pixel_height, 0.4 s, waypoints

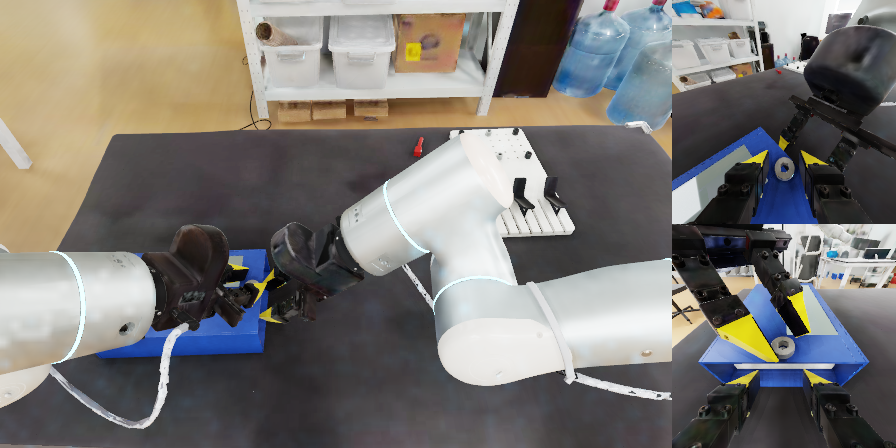R -108 570 352, -74 67 -4, -4 1 100, 49. L -131 522 353, 50 67 55, 74 0 -67, 34. Camera 595, -1 75 67, 100 1 0

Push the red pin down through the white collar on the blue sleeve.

R294290047501501500501 L236276108500500500502
